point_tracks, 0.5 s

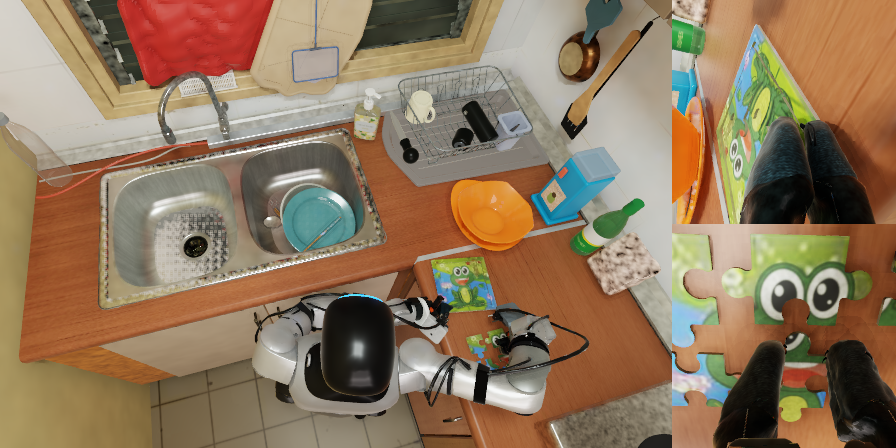R 421 309 971, -2 47 88, 97 -20 13, 22. L 290 219 1018, 88 7 46, -34 78 52, 0. Camera 1010, 2 -47 -88
0: (528.9, 338.6, 0.866)
1: (499.0, 351.4, 0.968)
2: (514.6, 347.2, 0.974)
10: (411.3, 310.5, 0.962)
11: (446.4, 311.6, 1.023)
12: (450.1, 306.3, 1.013)

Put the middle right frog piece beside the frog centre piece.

0: (531.1, 332.6, 0.849)
1: (501.0, 347.0, 0.951)
2: (516.2, 341.6, 0.958)
10: (406.4, 309.9, 0.977)
11: (437.7, 311.6, 1.048)
12: (441.6, 306.4, 1.038)
